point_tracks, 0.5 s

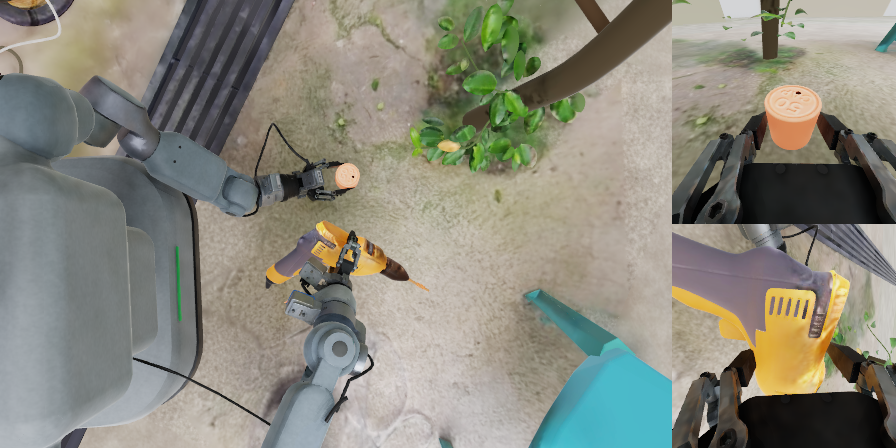R 17 49 1098, 9 -57 82, 42 -72 -55, 86. L 32 -122 1294, 90 -19 39, 23 97 -7, 61. Camera 1318, 1 -7 -100
0: (338.9, 282.8, 0.999)
1: (333.8, 262.9, 1.127)
2: (354.3, 229.2, 1.069)
10: (305.3, 183.9, 1.247)
11: (352.0, 191.7, 1.291)
12: (344.6, 161.5, 1.297)

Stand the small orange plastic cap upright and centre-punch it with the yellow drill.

0: (330.3, 286.8, 1.015)
1: (336.0, 273.3, 1.138)
2: (340.4, 247.3, 1.112)
10: (305.3, 183.9, 1.247)
11: (350.1, 184.0, 1.293)
12: (346.4, 169.2, 1.296)
